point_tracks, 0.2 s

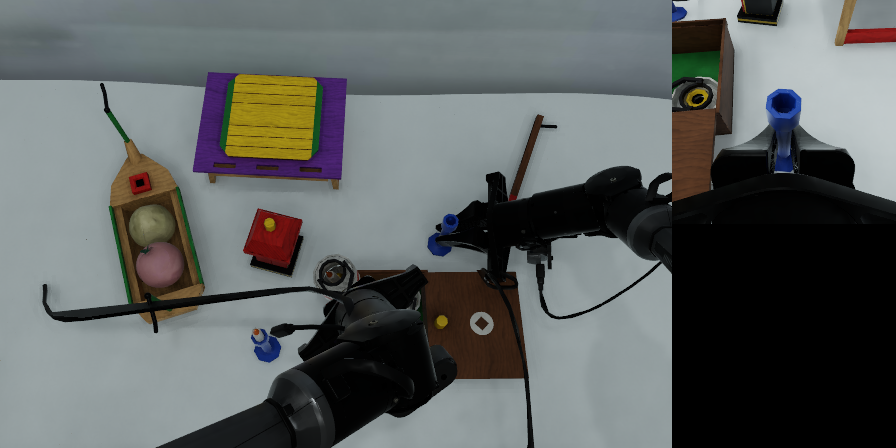R 152 15 795, -76 16 63, 10 -93 36, 11. L 20 87 653, -11 -7 99, 81 -59 4, 10. Camera 791, 0 -36 -93
0: (533.7, 220.4, 0.720)
1: (447.3, 245.4, 0.790)
2: (448.1, 224.2, 0.801)
10: (371.5, 329.1, 0.534)
11: (364.5, 294.2, 0.653)
12: (342.6, 310.3, 0.652)

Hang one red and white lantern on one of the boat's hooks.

0: (533.7, 220.4, 0.720)
1: (447.4, 241.6, 0.792)
2: (447.9, 227.9, 0.799)
10: (361.6, 300.0, 0.519)
11: (355.0, 284.2, 0.639)
12: (342.5, 297.6, 0.638)
